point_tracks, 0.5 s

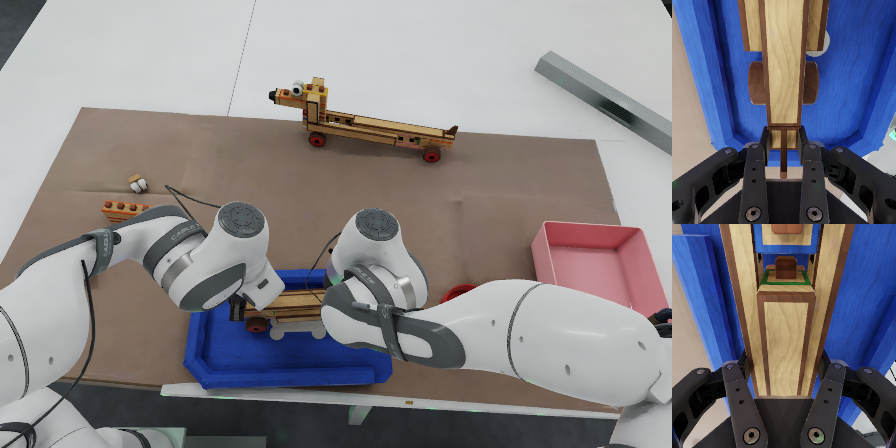R -16 177 947, -22 51 83, 7 86 -51, 64. L -211 171 918, -21 52 83, 5 85 -52, 31. Camera 975, 2 -51 -86
0: (341.6, 282.0, 0.848)
1: (327.8, 286.0, 0.969)
2: (329.9, 322.2, 0.926)
10: (238.9, 280.3, 0.819)
11: (237.0, 314.6, 0.905)
12: (238.7, 292.4, 0.931)

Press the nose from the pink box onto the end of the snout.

0: (341.8, 282.2, 0.848)
1: (327.7, 282.7, 0.974)
2: (330.4, 326.2, 0.922)
10: (239.2, 280.5, 0.819)
11: (236.8, 319.7, 0.899)
12: (239.2, 287.8, 0.937)
